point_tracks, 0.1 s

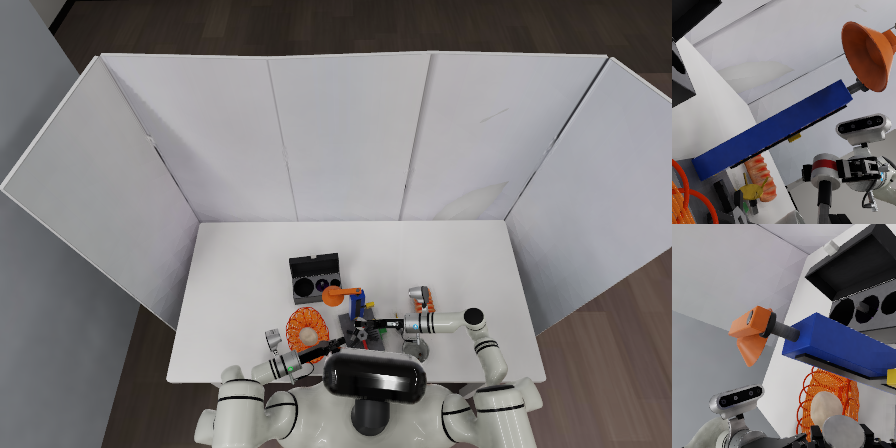R 77 299 1186, -92 10 37, 38 16 91, 32. L 18 348 1176, 92 -32 22, 20 -9 -98, 0. Camera 1311, -2 -52 -85
0: (400.9, 323.2, 1.141)
1: (358.8, 324.0, 1.162)
2: (364.4, 322.8, 1.209)
10: (304.3, 356.6, 1.150)
11: (342.8, 341.4, 1.167)
12: (341.4, 340.1, 1.186)

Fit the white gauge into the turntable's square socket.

0: (400.6, 325.4, 1.140)
1: (360.5, 328.4, 1.180)
2: (365.4, 322.2, 1.214)
10: (301.0, 348.8, 1.159)
11: (340.5, 341.4, 1.187)
12: (338.3, 338.7, 1.206)
